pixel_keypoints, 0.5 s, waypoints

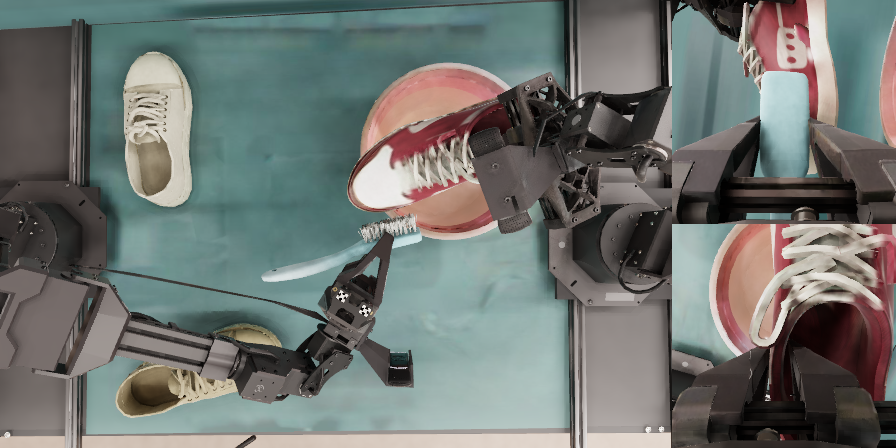R 199 -73 589, -25 2 97, -38 -92 -8, 11. L 63 23 617, 51 -84 -15, 13 -10 99, 30. Camera 854, 0 -3 -100

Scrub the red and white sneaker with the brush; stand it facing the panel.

R740385498670422498664398499 L501645526550529502550533551
